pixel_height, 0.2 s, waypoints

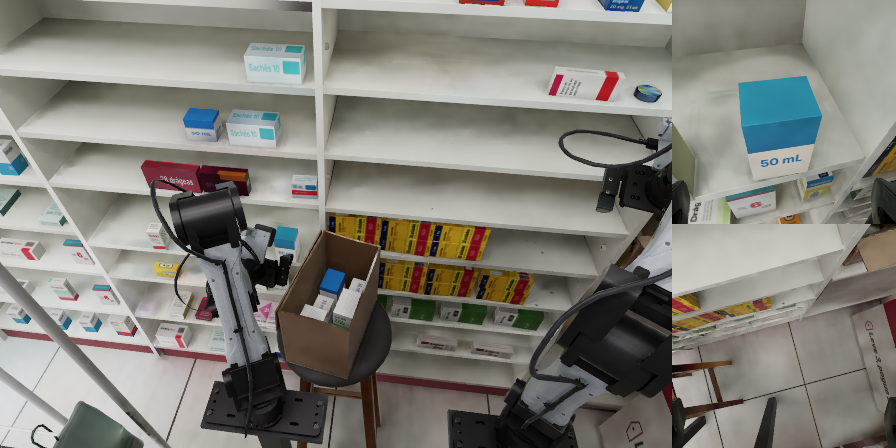R 463 480 471, 16 89 43, 93 1 -37, 98. L -149 790 642, 33 41 85, 94 -3 -35, 89. Camera 886, 0 73 68, 100 0 0

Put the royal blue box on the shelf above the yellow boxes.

L272253096508501500499
